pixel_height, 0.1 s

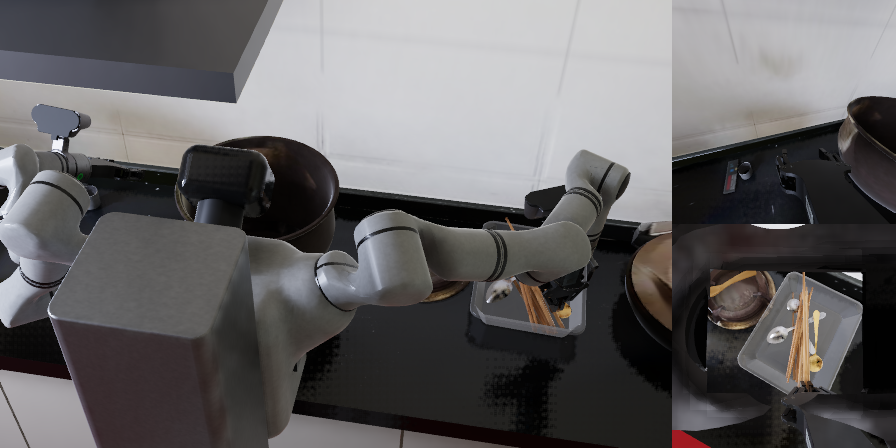R 407 1161 1022, -2 100 7, 96 0 26, 6. L -412 1032 1258, 33 61 73, 91 0 -41, 66. Camera 1234, 0 68 73, 100 0 0

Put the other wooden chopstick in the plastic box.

R555314045500499500494
